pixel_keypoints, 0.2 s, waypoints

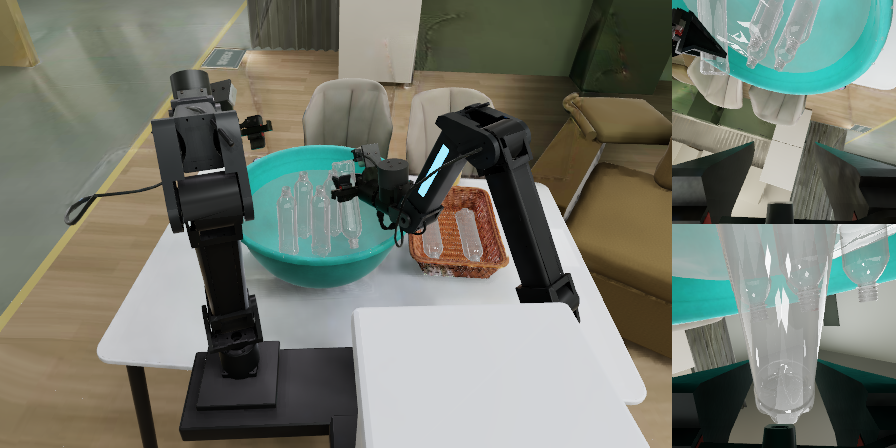R 20 -107 1101, -56 -37 74, -83 18 -54, 50. L -176 -163 935, 28 -6 96, -95 12 29, 55. Camera 847, 1 -79 -62

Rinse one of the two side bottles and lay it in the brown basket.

R540462502513434491504436511 L381354504393380504430378506
